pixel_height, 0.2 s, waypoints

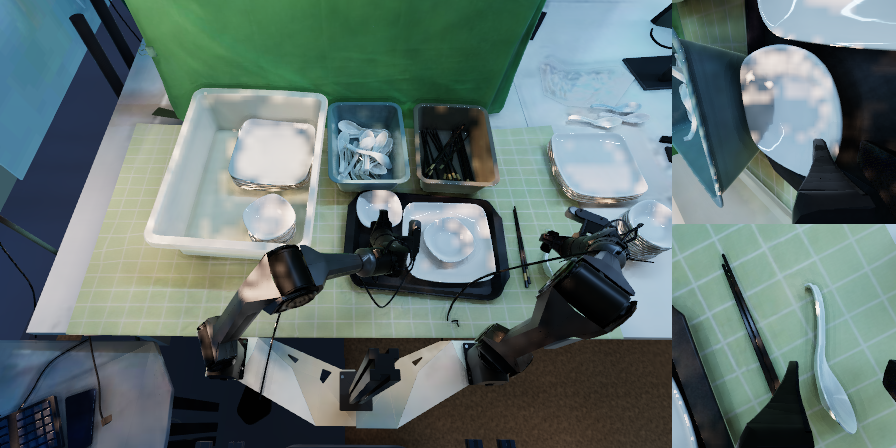R 573 851 381, 18 91 37, 89 1 -45, 69. L 117 888 453, -4 73 68, -3 68 -73, 29. Camera 925, 0 88 47, 100 0 0

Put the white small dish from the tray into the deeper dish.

R560250073500499500501 L380229029501502497471
